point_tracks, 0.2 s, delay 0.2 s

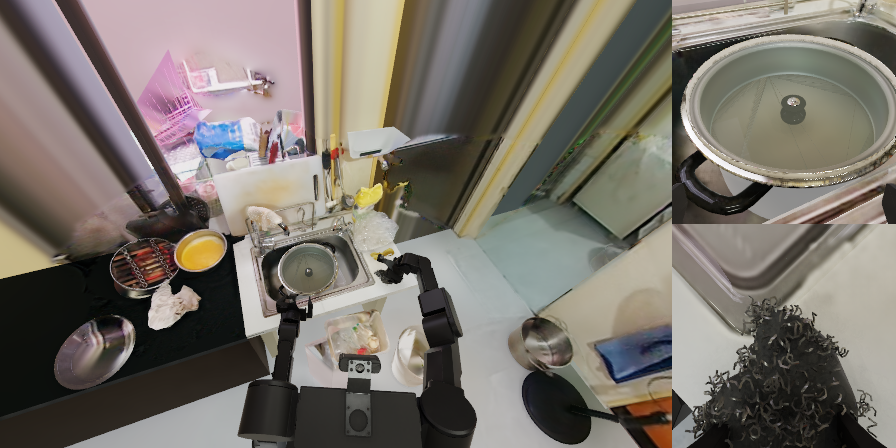R 233 238 1334, -38 48 79, 41 -68 61, 43. L -162 312 1235, 7 -51 86, 100 8 -4, 99. Camera 1231, 3 -63 -78
0: (401.8, 266.9, 1.238)
1: (385.1, 282.0, 1.314)
2: (389.2, 271.0, 1.353)
10: (291.7, 320.6, 1.132)
11: (311.5, 299.3, 1.233)
12: (283.5, 296.8, 1.238)

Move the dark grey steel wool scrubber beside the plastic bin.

0: (395.8, 267.9, 1.198)
1: (378.1, 278.6, 1.288)
2: (385.5, 269.8, 1.317)
